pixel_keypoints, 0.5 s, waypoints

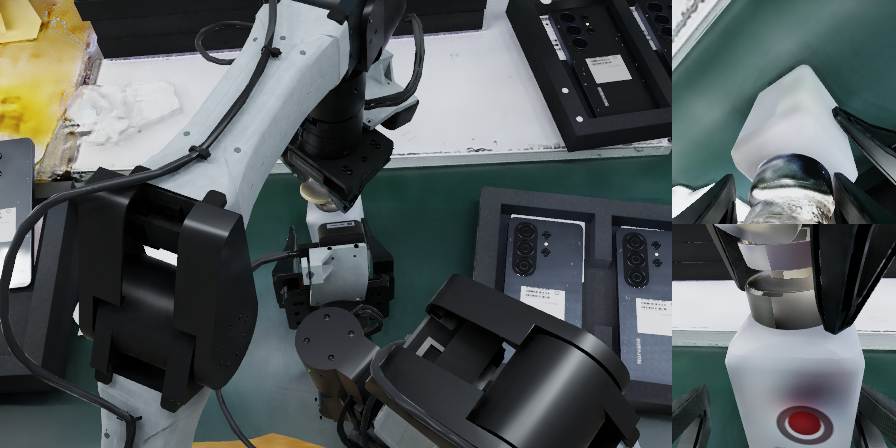R -8 12 818, -11 -81 58, 99 -12 2, 72. L -8 -38 783, -2 49 87, 75 58 -31, 48. Camera 764, -7 -49 -87

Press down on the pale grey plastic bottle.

R512704472459551481558540472 L490283425535425436469380439
